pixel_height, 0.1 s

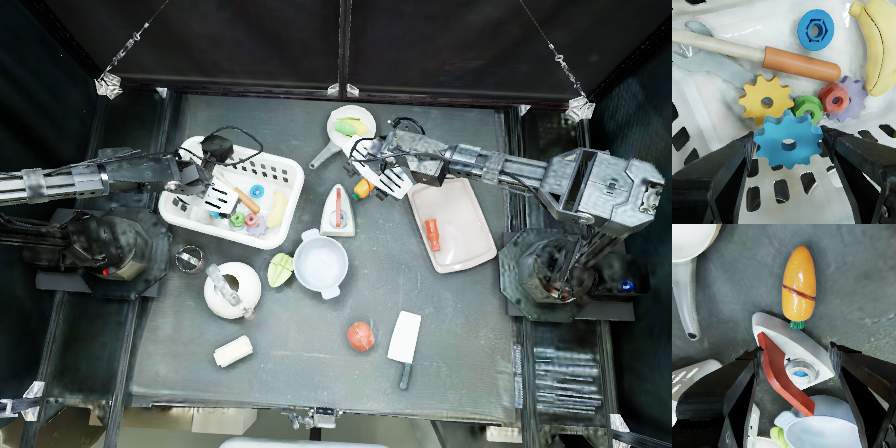R 63 871 327, -15 98 9, 75 17 -63, 51. L -246 887 281, 16 98 7, 91 -12 -41, 51. Camera 962, 0 97 26, 100 0 0

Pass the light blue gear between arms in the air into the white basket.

R366182085496503492499 L220205069496492508489
